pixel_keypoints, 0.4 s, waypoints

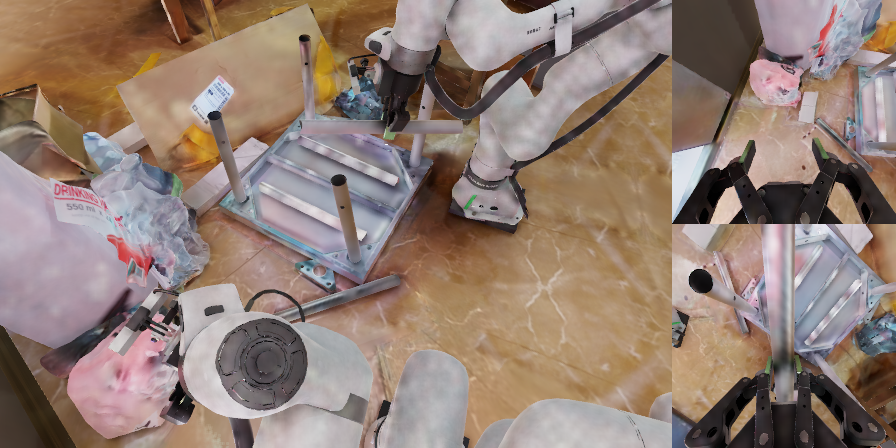R 118 -220 903, -12 57 81, -14 -82 55, 32. L -210 210 593, -46 30 84, 40 -77 50, 85. Camera 1024, 0 -54 -84

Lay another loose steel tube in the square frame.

R527295658521356655522347634 L377707500381659502340762498
